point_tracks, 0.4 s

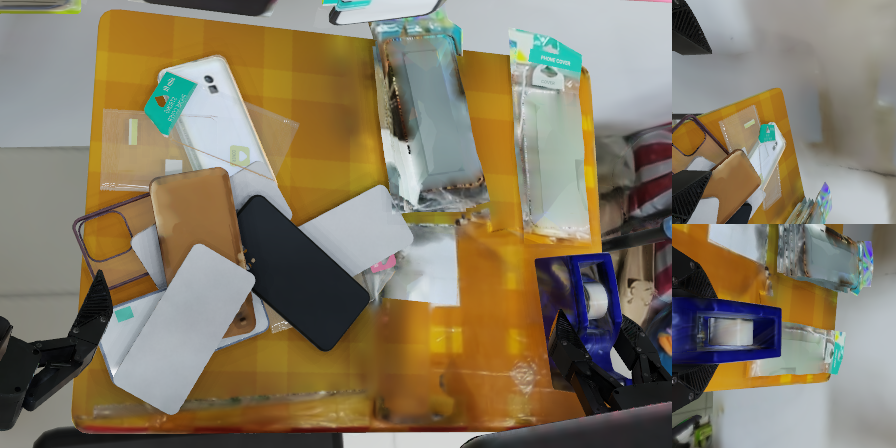R 266 104 943, -25 -62 74, 96 -6 28, 50. L -250 21 747, 13 -67 74, 91 38 19, 98. Camera 903, 27 -20 -94
0: (639.4, 407.8, 0.855)
1: (553.9, 323.8, 0.933)
2: (611.2, 318.2, 0.953)
10: (-15.9, 357.8, 0.658)
11: (109.7, 273.9, 0.758)
12: (-24.9, 222.1, 0.736)

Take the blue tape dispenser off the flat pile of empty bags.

0: (627.3, 415.4, 0.873)
1: (549.6, 332.8, 0.955)
2: (594.3, 328.3, 0.971)
10: (44.0, 405.9, 0.683)
11: (160.9, 322.7, 0.781)
12: (41.3, 268.6, 0.761)
